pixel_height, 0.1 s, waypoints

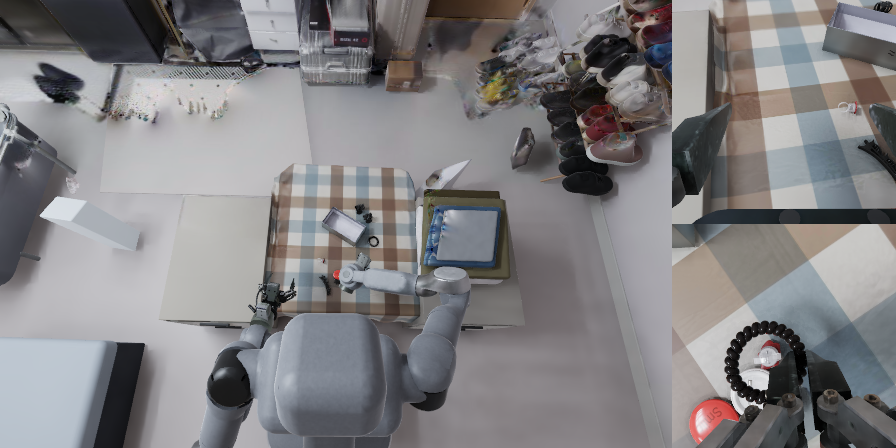R 125 1480 315, 16 95 27, 87 -1 -49, 9. L -192 1298 253, 17 55 82, 98 -1 -19, 88. Camera 1528, 1 94 34, 100 -1 0

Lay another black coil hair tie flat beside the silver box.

R359270056500499501491
